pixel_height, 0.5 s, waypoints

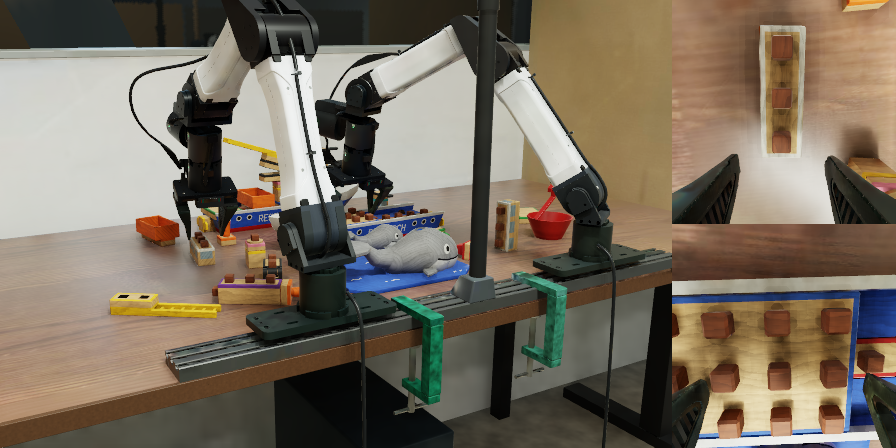R 30 316 1367, -9 97 21, 85 -3 52, 96. L -236 314 1214, -9 97 24, 94 0 35, 55. Camera 379, 0 24 97, 100 0 0

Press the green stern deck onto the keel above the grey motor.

R354190109500500501501 L205230065500500500501
